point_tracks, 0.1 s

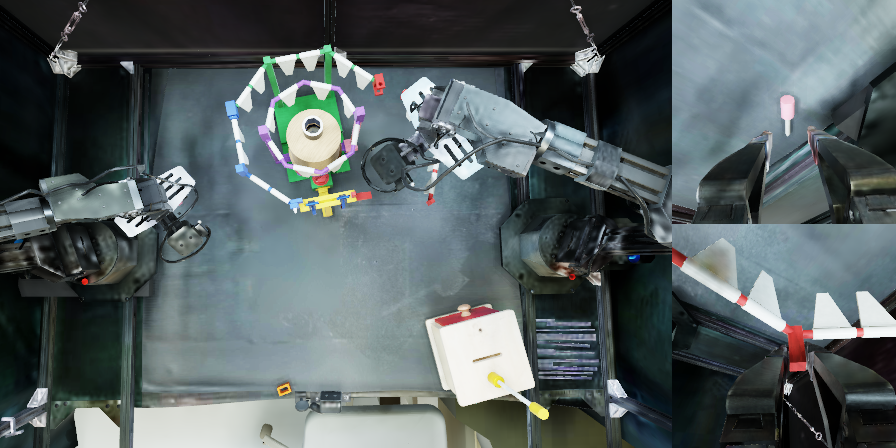R 178 -143 639, 20 -5 98, -56 -83 7, 12. L -341 -51 793, -13 -2 99, -75 66 -9, 28. Camera 857, 2 -9 -100
0: (449.5, 122.5, 0.522)
1: (449.1, 145.1, 0.638)
2: (438.0, 129.5, 0.640)
10: (149.6, 196.0, 0.674)
11: (160.6, 206.8, 0.791)
12: (178.8, 191.6, 0.795)

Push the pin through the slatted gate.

0: (445.1, 116.8, 0.522)
1: (442.7, 136.9, 0.639)
2: (435.8, 127.1, 0.640)
10: (149.5, 196.0, 0.674)
11: (160.4, 207.0, 0.791)
12: (179.0, 191.5, 0.795)
